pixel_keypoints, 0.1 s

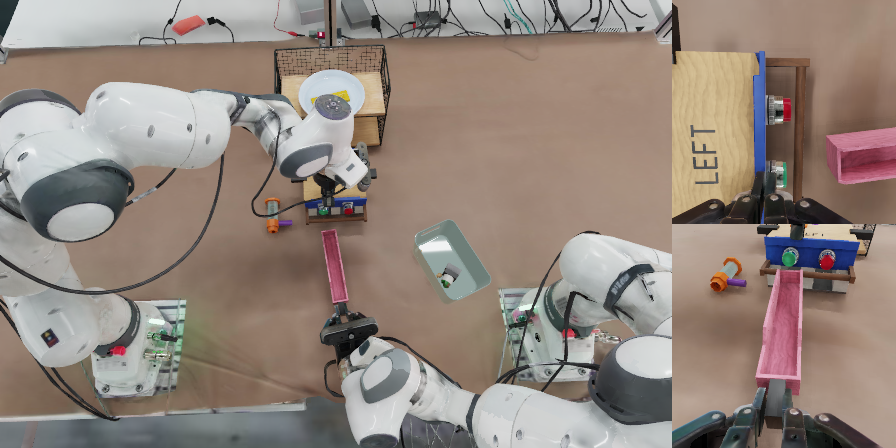R 15 217 1005, -14 -49 86, 98 -20 5, 15. L -26 -64 1056, -5 44 90, 8 90 -43, 0. Camera 1055, -1 -40 -91

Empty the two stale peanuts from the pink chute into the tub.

R510680515498629514506627514 L492430508491469509490463505
